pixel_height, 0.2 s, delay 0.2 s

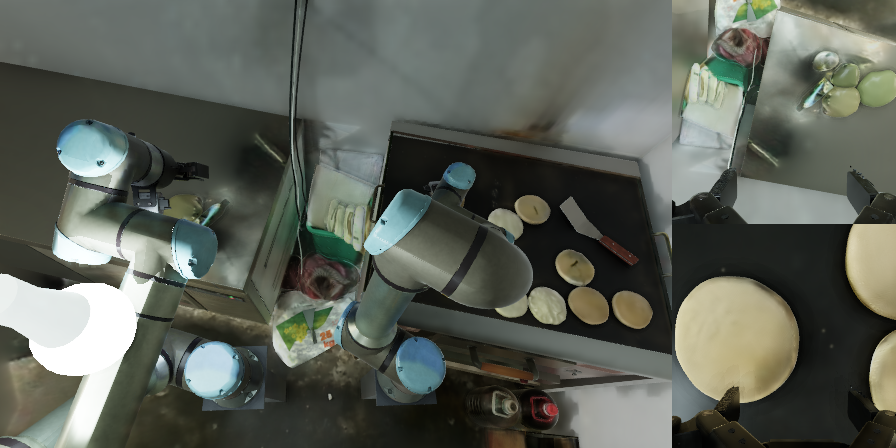R 327 1061 523, 0 100 0, 99 1 11, 88. L -325 659 452, -2 88 47, -100 0 -5, 88. Camera 1094, 2 89 46, 100 -2 0

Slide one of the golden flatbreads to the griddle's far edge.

R414236028500500500500
